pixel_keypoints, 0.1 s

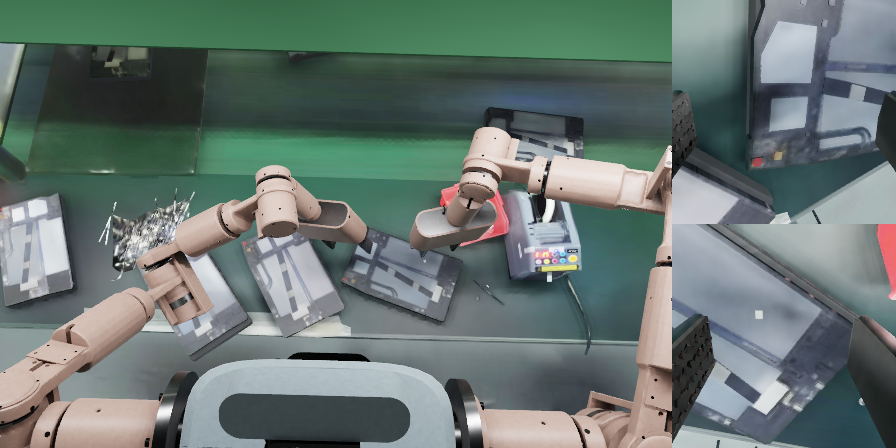R 218 50 1107, -1 34 94, 98 -19 8, 60. L 30 43 1109, 41 36 84, 88 10 -47, 80. Camera 1159, 1 -33 -94

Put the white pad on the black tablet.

R614506495583538495621526496 L487497496534532495490524498
